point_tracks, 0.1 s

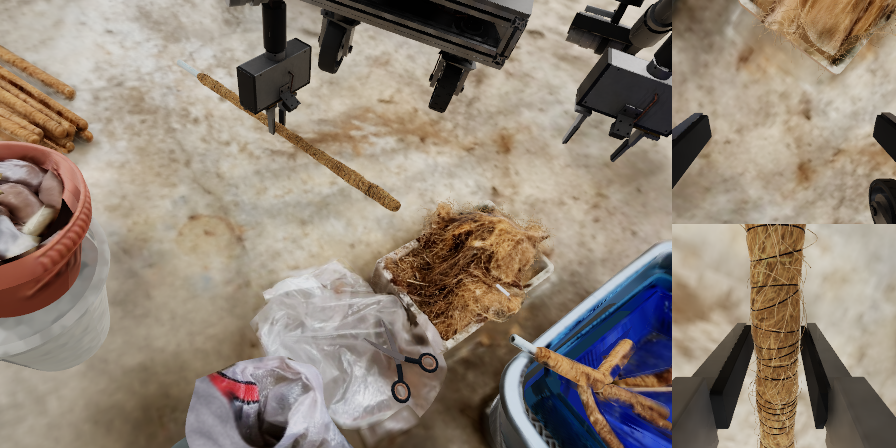R -125 -210 1002, -8 63 77, -65 55 -52, 22. L 454 -139 838, -16 54 83, -93 -36 6, 82. Camera 878, 16 -54 -83
0: (275.8, 75.6, 0.910)
1: (284.1, 120.7, 1.013)
2: (269.9, 129.5, 0.991)
10: (638.6, 93.6, 0.739)
11: (564.6, 135.4, 0.841)
12: (619.9, 155.6, 0.835)

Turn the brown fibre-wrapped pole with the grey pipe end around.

0: (275.2, 76.6, 0.922)
1: (278.7, 122.2, 1.022)
2: (273.2, 127.0, 1.011)
10: (638.5, 93.6, 0.739)
11: (564.6, 135.5, 0.841)
12: (619.9, 155.6, 0.835)
